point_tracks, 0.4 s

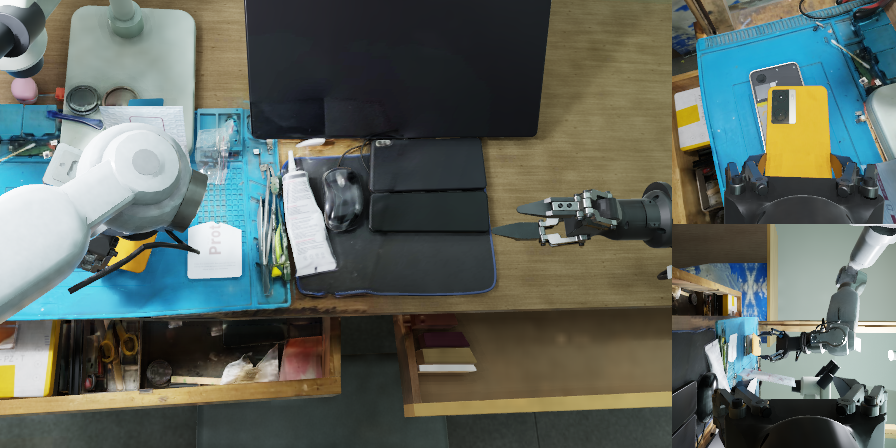R 201 -4 732, -100 1 -9, 8 -27 -96, 88. L -306 9 798, -49 17 85, 24 -92 32, 73. Camera 846, 14 -30 -94
0: (607.9, 219.9, 0.742)
1: (494.1, 233.0, 0.784)
2: (526.2, 206.8, 0.680)
10: (113.0, 213.4, 0.696)
11: (108.3, 198.3, 0.813)
12: (81.9, 265.5, 0.783)

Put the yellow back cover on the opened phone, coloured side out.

0: (608.0, 219.7, 0.742)
1: (494.0, 233.1, 0.784)
2: (526.3, 206.6, 0.679)
10: (90.6, 210.6, 0.703)
11: (81.1, 203.6, 0.816)
12: (66.2, 263.4, 0.791)
